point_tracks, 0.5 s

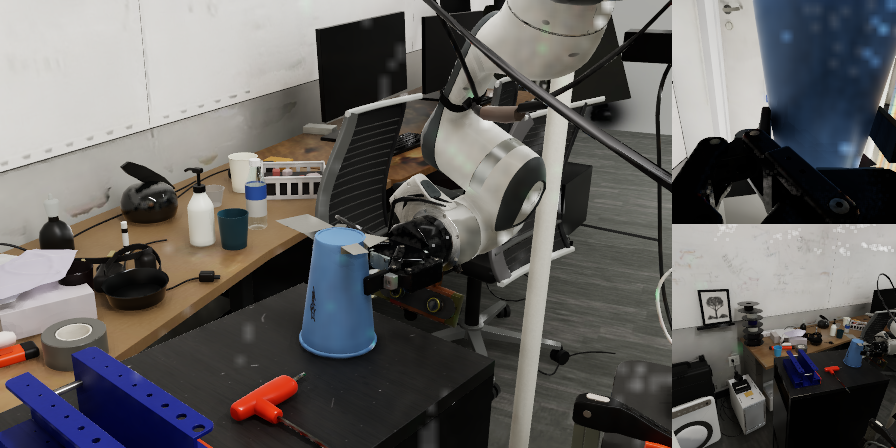R 10 62 843, -71 23 -67, 71 24 -67, 72. Camera 674, 0 -94 -34
0: (409.7, 250.2, 0.923)
1: (317.3, 265.7, 0.873)
2: (373.3, 288.3, 0.812)

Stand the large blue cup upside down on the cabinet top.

0: (418.4, 229.9, 0.936)
1: (324.3, 243.6, 0.888)
2: (392.2, 267.3, 0.819)
